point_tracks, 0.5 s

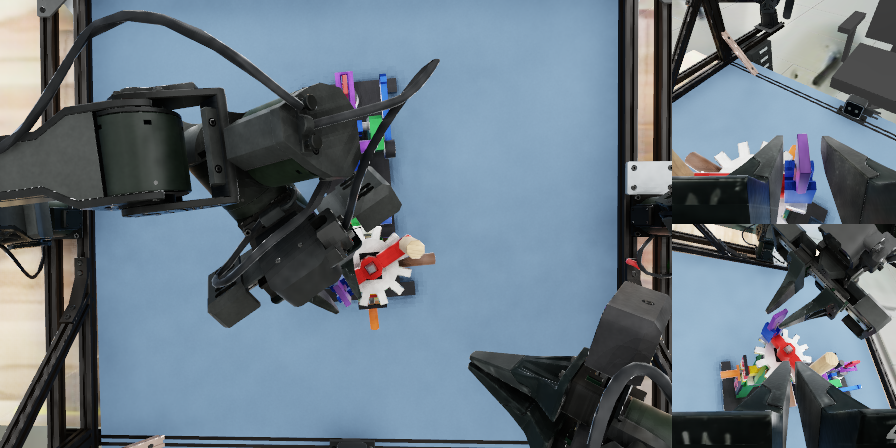R 116 108 326, -72 -30 63, 9 -94 -34, 3. L 5 70 422, 51 70 50, -82 57 4, 23. Camera 697, -3 2 -100
0: (681.5, 470.2, 0.251)
1: (485.1, 378.2, 0.330)
2: (491.5, 353.4, 0.322)
10: (269.6, 207.2, 0.362)
11: (323.5, 306.9, 0.423)
12: (359.1, 282.6, 0.421)

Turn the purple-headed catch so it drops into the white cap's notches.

0: (682.0, 470.1, 0.250)
1: (485.3, 378.0, 0.330)
2: (491.7, 353.3, 0.322)
10: (270.0, 207.6, 0.362)
11: (333.3, 300.3, 0.423)
12: (349.9, 288.9, 0.422)
